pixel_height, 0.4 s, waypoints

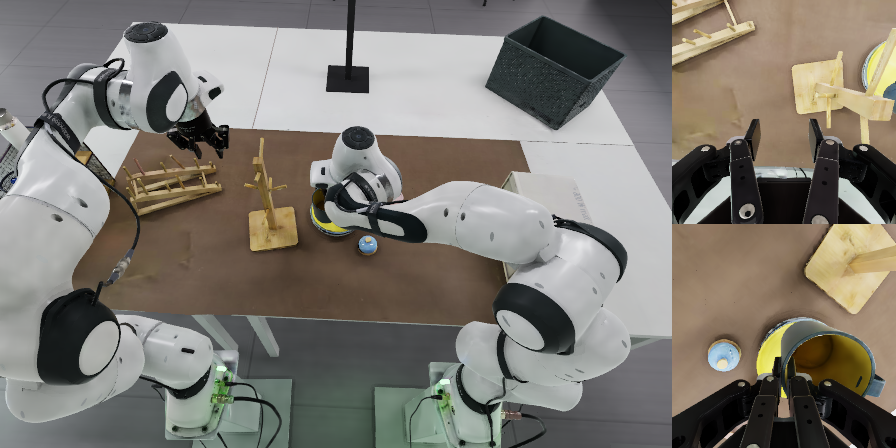R 11 854 610, -12 98 15, -69 -19 70, 8. L -311 664 645, -1 99 16, 100 0 3, 50. Camera 1040, 1 84 55, 100 -2 0

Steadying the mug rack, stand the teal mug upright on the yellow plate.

R348196144474480493493 L172144401481503499499
